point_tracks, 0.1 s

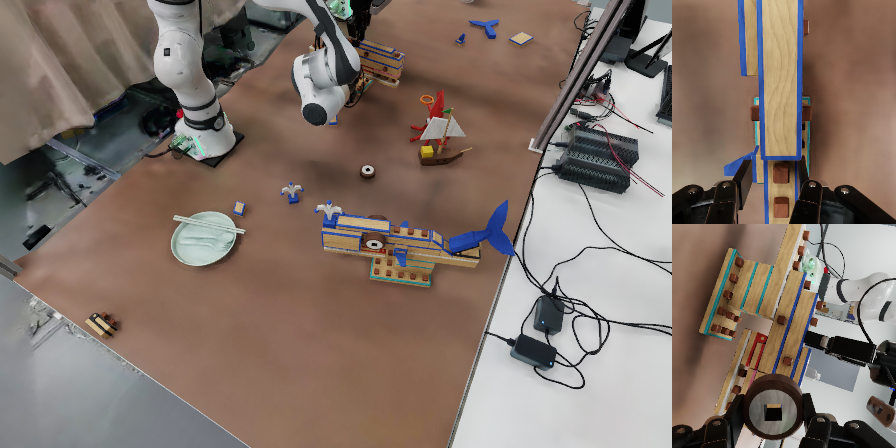R 58 -502 1222, 32 -62 72, -20 -79 -58, 52. L 82 -664 1332, 0 58 82, -52 69 -49, 41. Camera 901, -1 -57 -82
0: (342.2, 85.2, 1.136)
1: (355.3, 83.5, 1.243)
2: (351.5, 61.4, 1.201)
10: (360.6, 4.9, 1.234)
11: (354.4, 44.0, 1.316)
12: (362.8, 36.5, 1.347)

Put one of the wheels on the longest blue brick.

0: (339.7, 83.8, 1.183)
1: (354.2, 72.6, 1.268)
2: (353.8, 63.4, 1.245)
10: (360.0, 11.2, 1.244)
11: (354.5, 49.7, 1.327)
12: (362.9, 41.7, 1.357)
